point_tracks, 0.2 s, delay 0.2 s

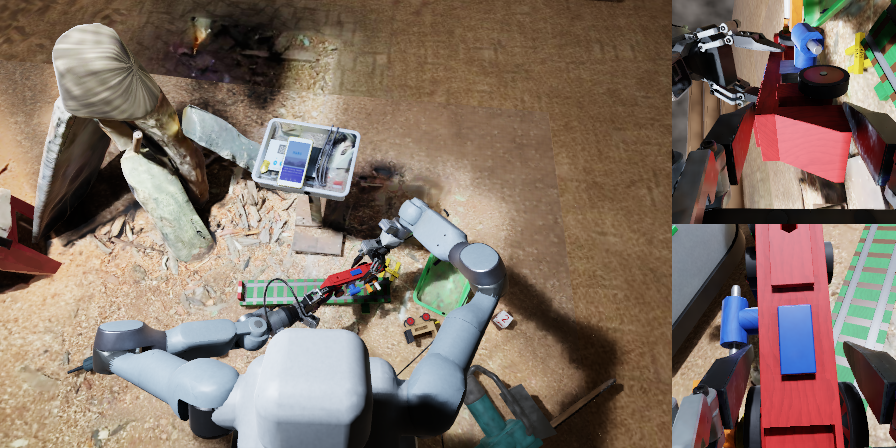R 74 173 1350, -60 70 38, -44 -69 58, 61. L -15 229 1299, 78 -34 52, -18 67 72, 57. Camera 1568, 0 -40 -92
0: (379.2, 250.3, 1.304)
1: (362.7, 282.4, 1.326)
2: (351.8, 264.7, 1.374)
10: (301.9, 308.0, 1.237)
11: (329.5, 297.9, 1.327)
12: (333.5, 285.5, 1.271)

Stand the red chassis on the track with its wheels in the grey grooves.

0: (379.1, 250.7, 1.305)
1: (359.9, 278.3, 1.339)
2: (354.5, 269.6, 1.362)
10: (301.9, 308.1, 1.237)
11: (330.5, 294.7, 1.312)
12: (332.4, 288.9, 1.286)
